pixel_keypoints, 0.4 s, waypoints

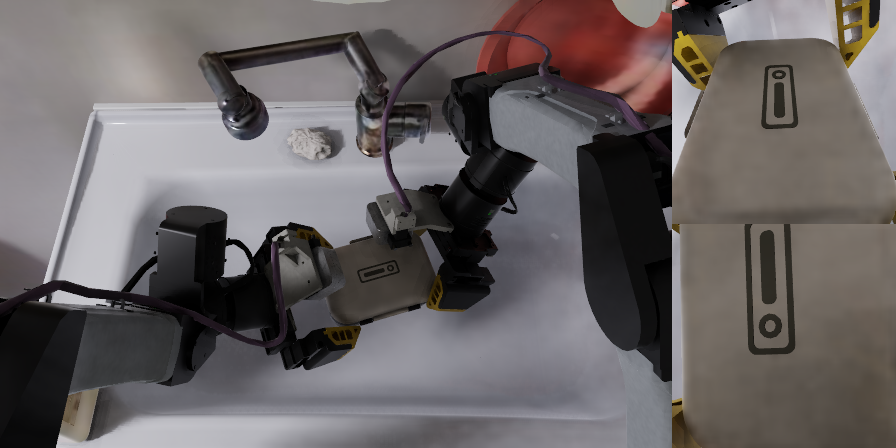R 97 52 743, -42 70 58, -30 -71 63, 88. L 0 74 719, 85 -6 52, 30 87 -40, 93. Camera 705, -6 -48 -88

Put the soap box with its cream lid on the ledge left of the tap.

R640455500596601518573536483 L400619500509639513491560487
